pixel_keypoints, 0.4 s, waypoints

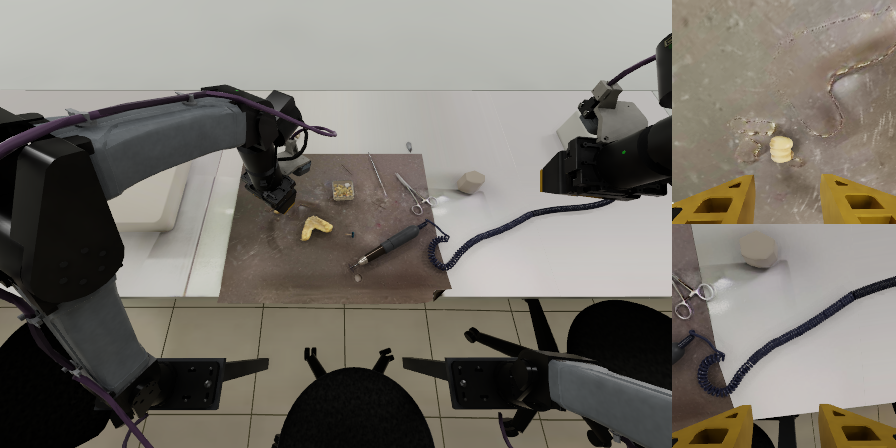R 341 -58 403, 3 14 99, 99 11 -5, 29. L -131 -48 587, 0 44 90, 81 53 -26, 29. Camera 555, 0 -42 -91

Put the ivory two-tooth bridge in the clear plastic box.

R815395500707441501743446500 L429428543450485533433466536
